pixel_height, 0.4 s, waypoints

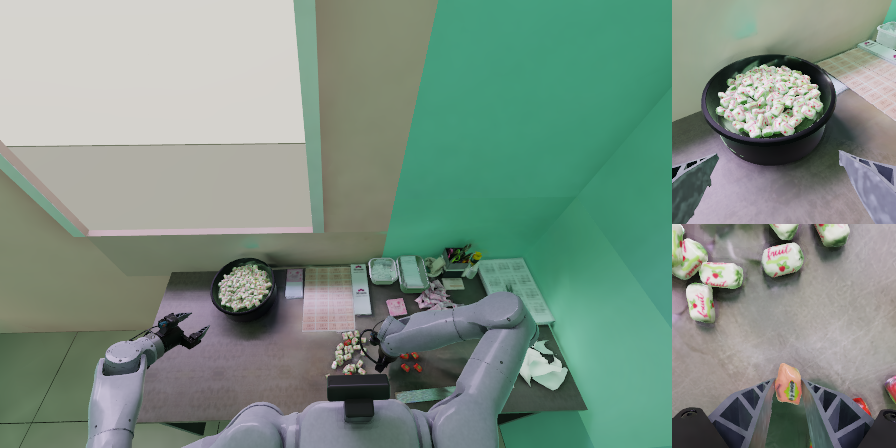R 183 1171 327, 0 100 0, 57 0 82, 16. L -457 1018 405, 40 58 71, 87 2 -49, 83. Camera 1220, 0 77 63, 100 -1 0

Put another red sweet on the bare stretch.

R415354050500506500484
